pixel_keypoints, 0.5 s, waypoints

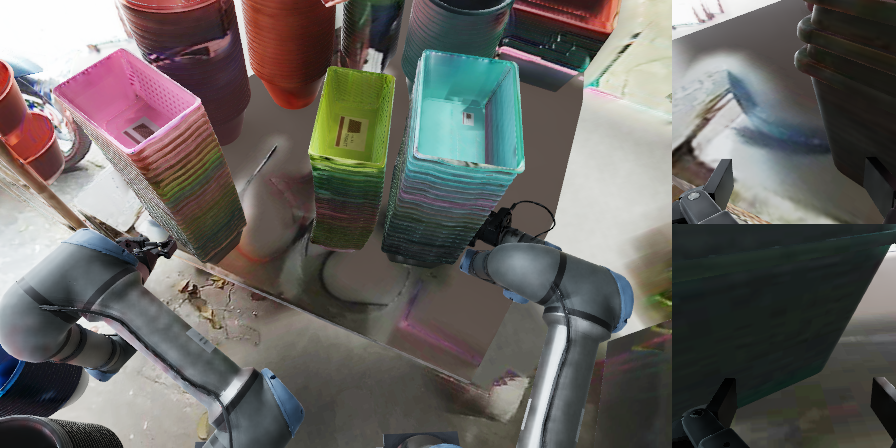R 390 -22 1321, -72 -39 57, 65 -66 37, 88. L -557 37 1261, -3 -54 84, 100 -2 2, 87. Camera 1188, 2 -47 -88

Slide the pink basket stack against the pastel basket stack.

R653510495609505494628470497 L306547497341512496304512497
